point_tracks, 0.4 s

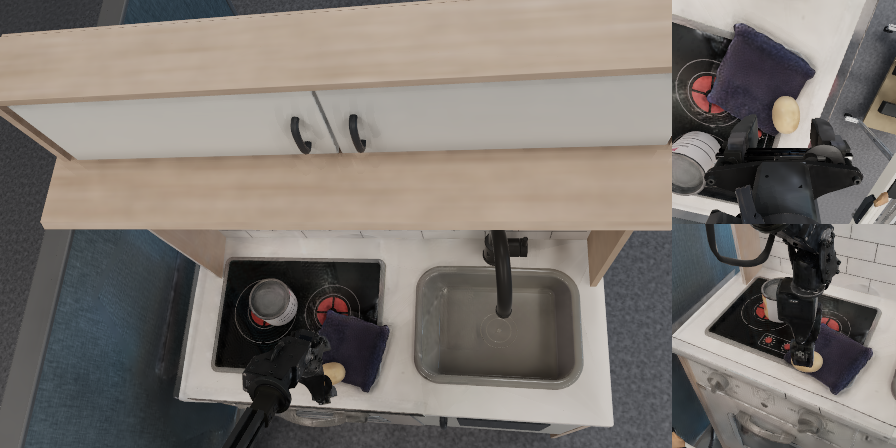R -18 208 891, 20 33 92, 19 91 -36, 56. Camera 951, -21 -35 -91
0: (302.2, 358.7, 0.781)
1: (318.4, 343.3, 0.905)
2: (328.2, 396.3, 0.878)

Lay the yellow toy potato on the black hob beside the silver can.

0: (305.6, 360.1, 0.798)
1: (321.0, 345.1, 0.922)
2: (330.7, 397.2, 0.894)
